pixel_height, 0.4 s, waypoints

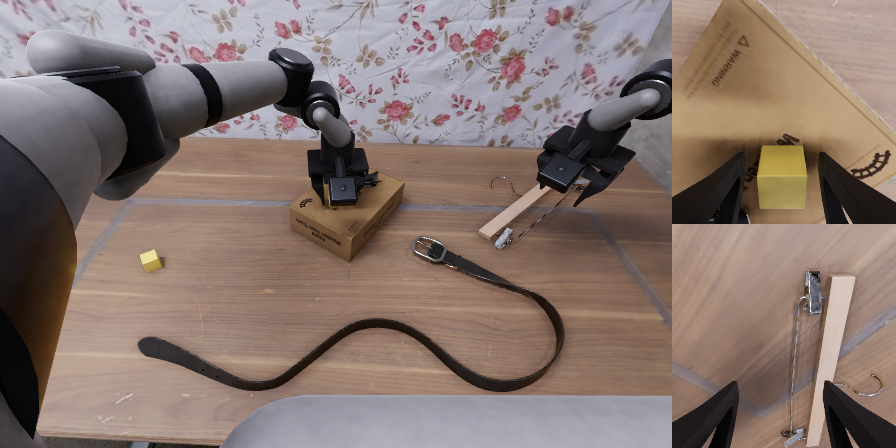R 384 352 430, 7 100 6, -64 0 77, 54. L 7 419 481, 0 100 0, -100 0 -10, 46. Base. Camera 503, 1 71 70, 100 -2 0

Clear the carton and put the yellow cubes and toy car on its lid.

R562191151500500500501 L331184124500498498502 B500500499
